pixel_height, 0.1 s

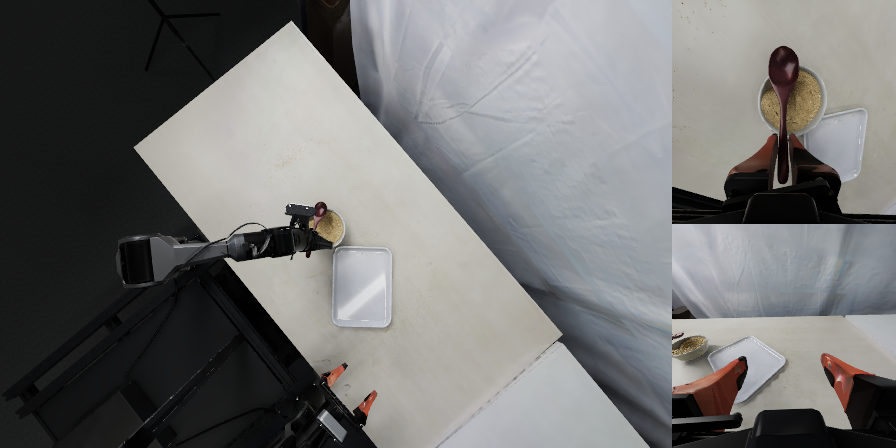R 53 768 -379, 72 24 66, 67 2 -74, 100. L -75 828 1, 21 98 3, 96 -20 -18, 11. Camera 942, 0 100 5, 100 0 0

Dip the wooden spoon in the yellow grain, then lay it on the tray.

L312247127496502498489
